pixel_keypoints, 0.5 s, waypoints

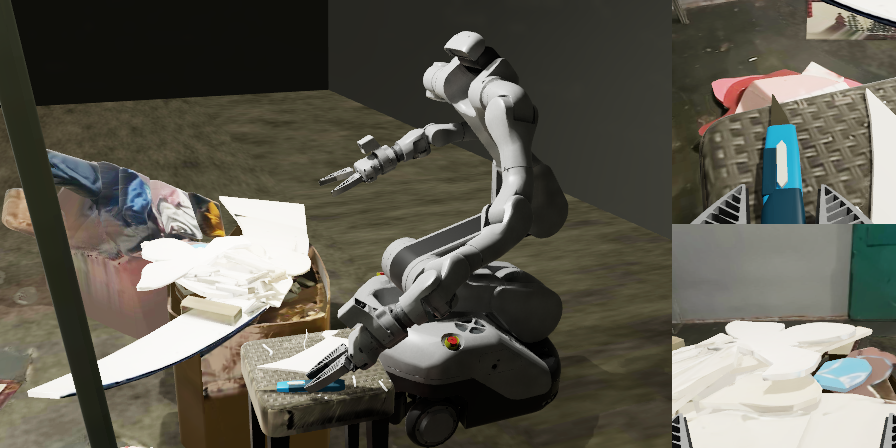R -25 -117 2156, -88 45 -16, -33 -31 89, 119. L -51 345 1479, -77 60 23, 1 -34 94, 42. Camera 854, 0 -94 -34

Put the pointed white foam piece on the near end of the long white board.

R525422500499456498486437502 L514665501473698504472727495
